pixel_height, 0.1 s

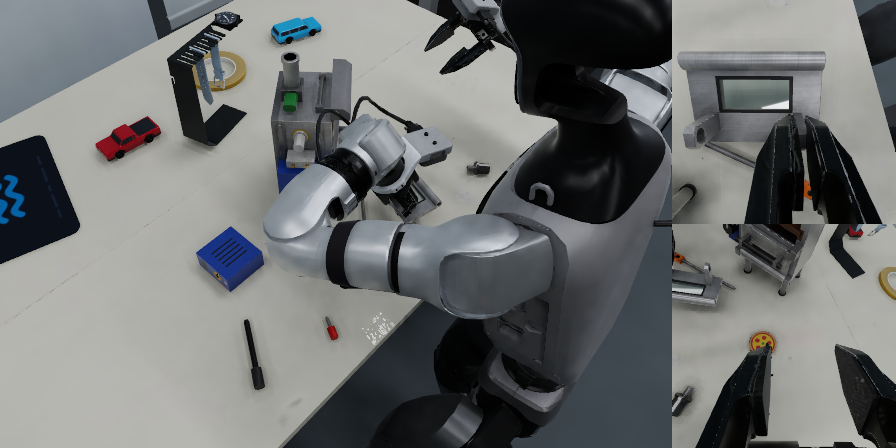R 161 544 754, -77 60 -23, -45 -24 86, 43. L 108 645 539, 41 89 18, 47 -3 -88, 6. Camera 711, 0 79 61, 100 0 0

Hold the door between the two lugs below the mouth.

R438057167500500500501 L413198082507496478494
